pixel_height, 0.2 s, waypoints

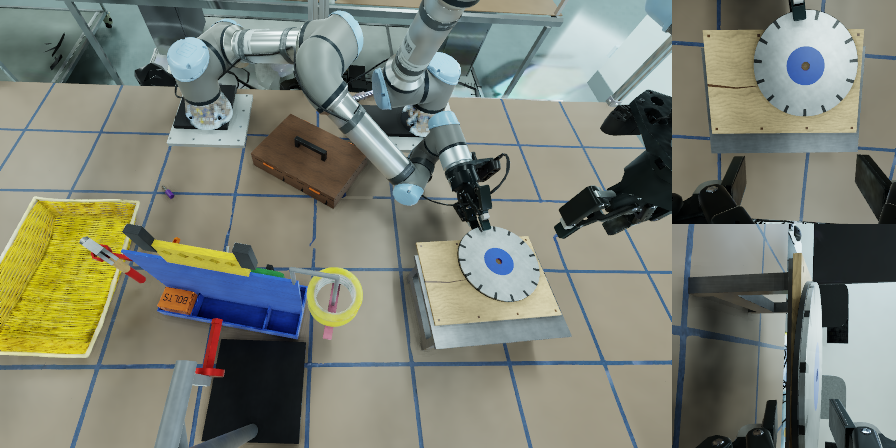R 400 673 374, 25 23 -94, 5 -97 -22, 39. L 398 401 224, 0 100 0, 100 0 9, 76. Camera 813, 5 87 49, 100 -5 0

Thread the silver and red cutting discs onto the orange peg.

R482230140500500500499 L584230412500500500501
